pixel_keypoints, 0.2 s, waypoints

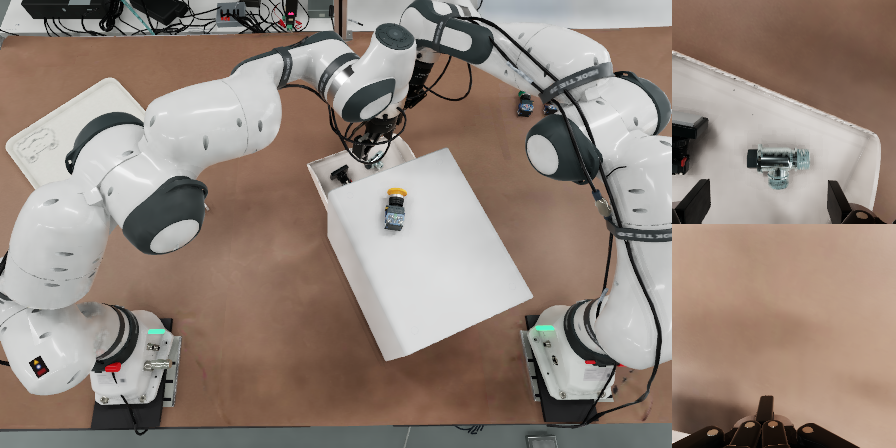R 171 -305 1123, -24 67 70, 89 -14 43, 0. L 99 -191 1000, 0 36 93, 71 -66 25, 83. Camera 1024, -1 -36 -93

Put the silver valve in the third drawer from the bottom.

L543352523552374520525412520
